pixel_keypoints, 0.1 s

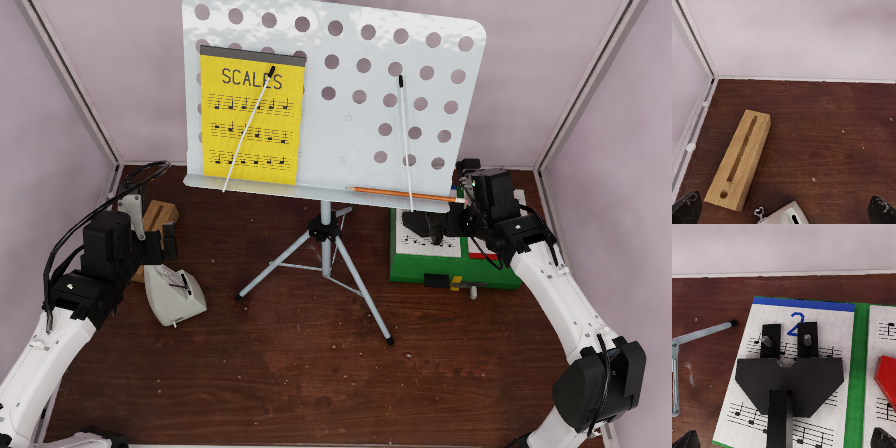R 234 -21 1048, -25 -16 95, 97 -1 25, 95. L -360 6 980, -1 -43 90, 100 1 2, 95. Camera 1113, 1 -53 -85

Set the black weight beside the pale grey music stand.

R629482510591496522626494503
